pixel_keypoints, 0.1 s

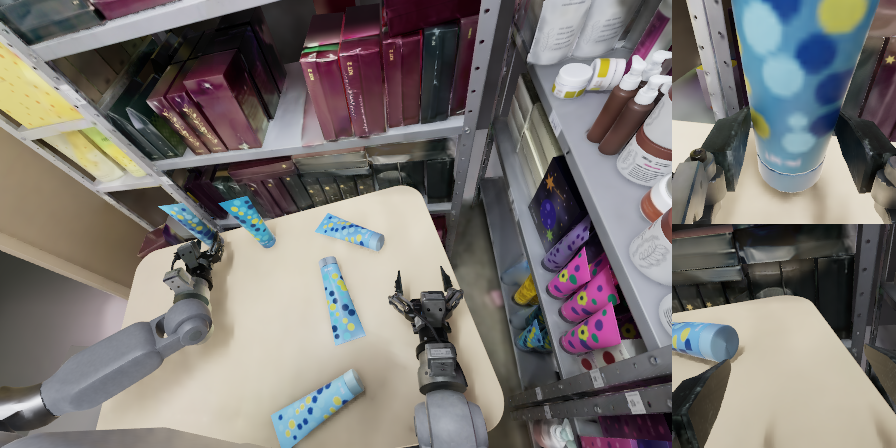R 186 102 664, 5 -67 74, 97 -14 -20, 88. L -378 36 888, -19 -61 77, 94 -34 -4, 52. Camera 728, -23 -53 -82

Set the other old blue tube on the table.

L369565511381519511370524509
